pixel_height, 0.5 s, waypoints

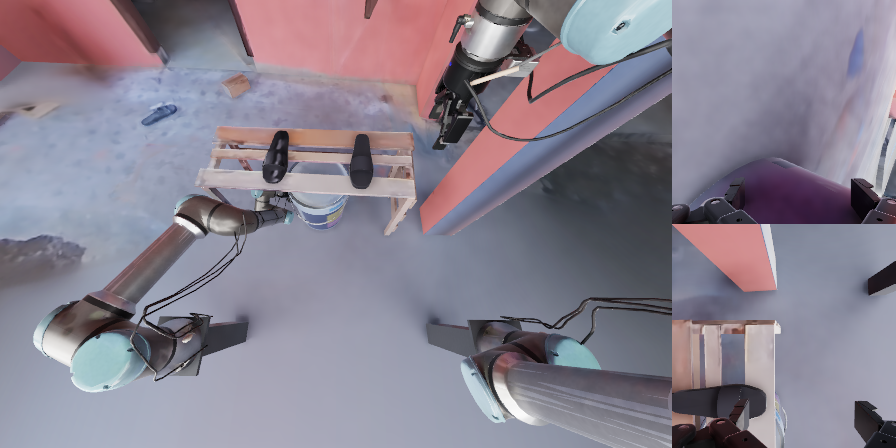R 225 368 376, -1 100 0, -7 0 -100, 88. L -192 1120 676, 74 59 33, 39 -77 50, 87. Camera 1178, 0 92 38, 100 1 0

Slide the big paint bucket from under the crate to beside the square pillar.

R435133810500500500499 L309193065500502498501
